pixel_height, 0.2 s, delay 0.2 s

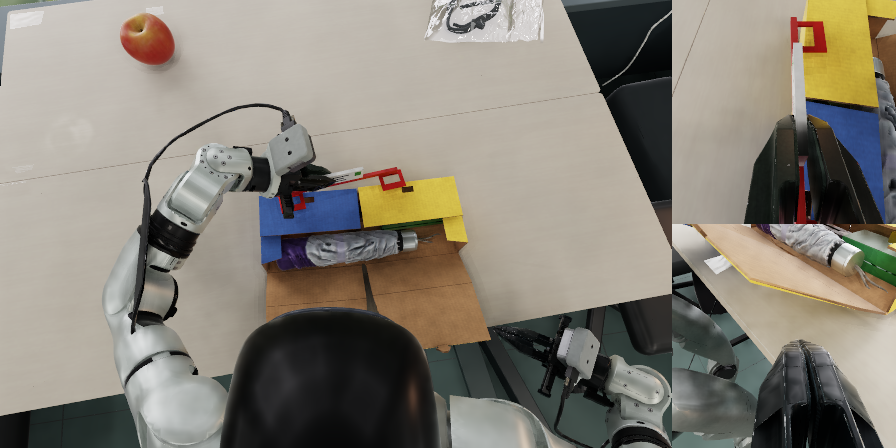R 247 616 33, -85 30 43, 46 1 89, 0. L -12 561 255, 84 51 18, 24 -7 -97, 5. Camera 671, 0 95 31, 100 0 0

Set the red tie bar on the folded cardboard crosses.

R503332055500500500500 L340174120507510499495
